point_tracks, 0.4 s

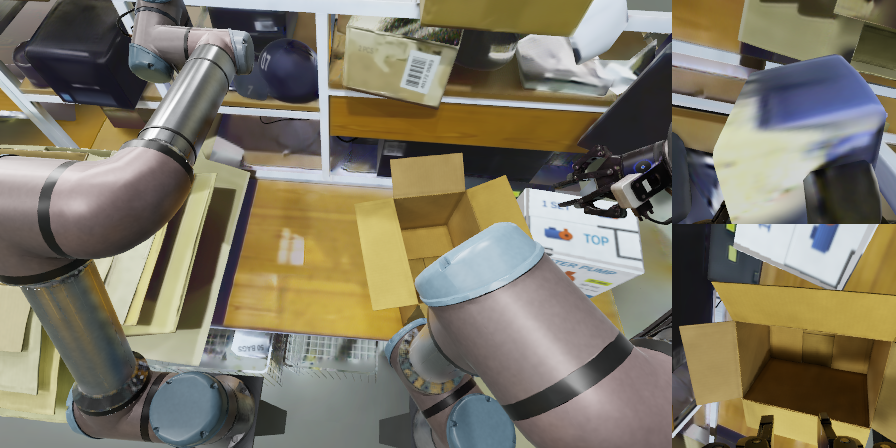R 447 -57 727, -49 23 84, 12 97 -20, 33. L -367 -398 962, -14 10 99, -99 9 -15, 82. Camera 1090, 1 -49 -87
0: (636.0, 173.5, 0.626)
1: (561.2, 181.9, 0.732)
2: (567.7, 207.7, 0.722)
10: (181.8, 43.7, 0.844)
11: (173.8, 71.1, 0.955)
12: (214.7, 70.0, 0.970)

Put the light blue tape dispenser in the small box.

0: (635.9, 173.5, 0.626)
1: (561.2, 182.0, 0.732)
2: (567.7, 207.6, 0.722)
10: (180.7, 51.8, 0.816)
11: (181.0, 78.9, 0.930)
12: (206.6, 78.1, 0.939)
